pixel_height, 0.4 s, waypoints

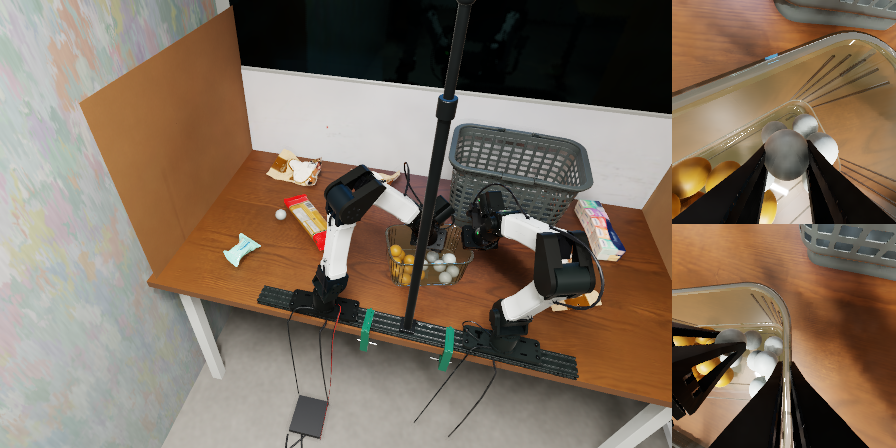R 411 901 896, -14 85 52, 99 14 4, 7. L 323 940 921, 42 83 36, 86 -25 -45, 33. Camera 1022, 0 68 74, 100 0 0

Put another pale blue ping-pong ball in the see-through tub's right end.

R468244119500501499493 L438248071501499498493
